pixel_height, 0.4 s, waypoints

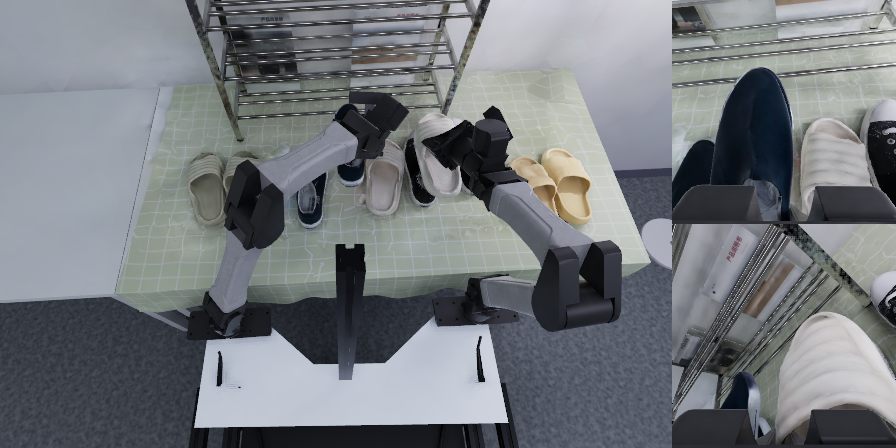R 216 691 572, -27 37 89, 61 78 -14, 9. L 59 731 584, -3 69 73, 100 5 -1, 8. Camera 879, -1 89 45, 100 1 0

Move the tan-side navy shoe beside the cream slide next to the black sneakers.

R427144188500500500491 L362165090500498496492
